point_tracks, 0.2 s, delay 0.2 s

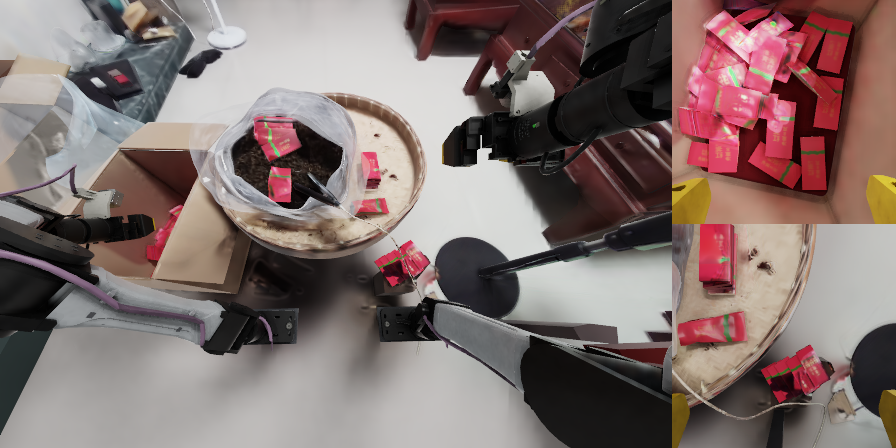R 252 -121 344, -4 -5 100, 100 -3 4, 94. L -578 8 557, -9 -6 99, 99 -13 8, 77. Camera 990, 1 -41 -91
0: (558.8, 124.8, 0.225)
1: (447.1, 156.3, 0.342)
2: (509.8, 155.2, 0.347)
10: (84.0, 231.0, 0.438)
11: (152.3, 224.6, 0.561)
12: (116.0, 229.0, 0.553)

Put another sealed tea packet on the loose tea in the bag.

0: (558.9, 124.7, 0.224)
1: (447.1, 156.2, 0.342)
2: (509.8, 155.2, 0.346)
10: (121.8, 227.6, 0.558)
11: (170.7, 220.2, 0.680)
12: (140.5, 222.4, 0.672)
